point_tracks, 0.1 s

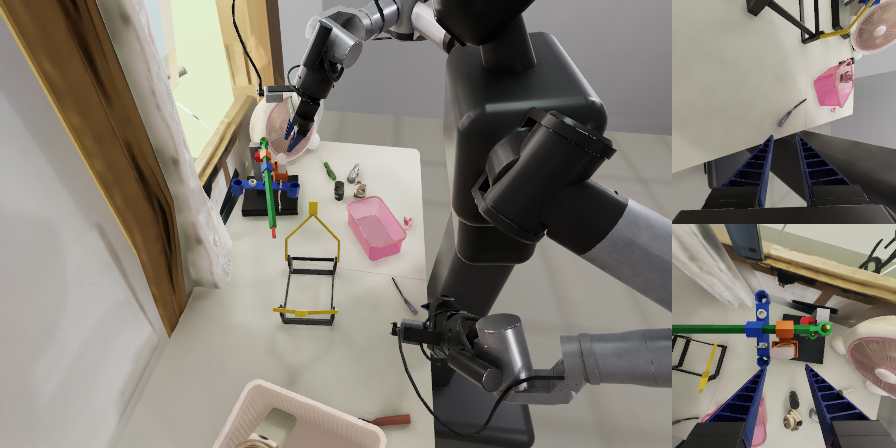R -129 -217 1023, -49 68 55, -21 -70 68, 57. L 196 206 862, -29 -2 96, 8 -100 1, 36. Camera 828, 1 -70 -71
0: (307.6, 104.4, 0.957)
1: (289.5, 150.9, 0.997)
2: (285.9, 134.7, 1.050)
10: (454.4, 330.7, 0.747)
11: (424.1, 303.2, 0.862)
12: (422.1, 327.9, 0.862)

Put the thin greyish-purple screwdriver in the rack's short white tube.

0: (307.7, 104.5, 0.957)
1: (289.5, 151.1, 0.997)
2: (285.9, 134.6, 1.050)
10: (457.9, 331.1, 0.753)
11: (427.4, 303.8, 0.868)
12: (424.7, 328.2, 0.867)
